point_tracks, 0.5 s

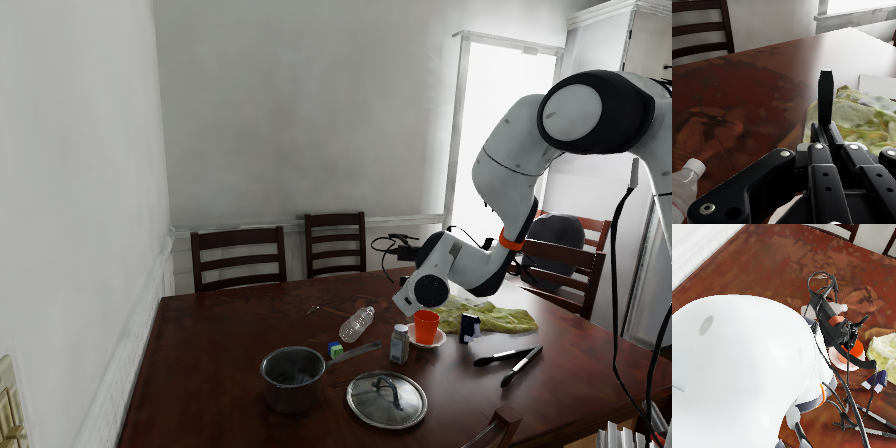R 261 174 1039, 20 9 98, 98 5 -20, 7. Camera 601, 3 -97 -22
0: (423.3, 284.3, 0.922)
1: (416.7, 280.5, 1.042)
2: (425.7, 281.3, 1.036)

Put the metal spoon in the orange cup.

0: (431.4, 298.8, 0.950)
1: (424.9, 291.4, 1.070)
2: (431.5, 292.2, 1.066)
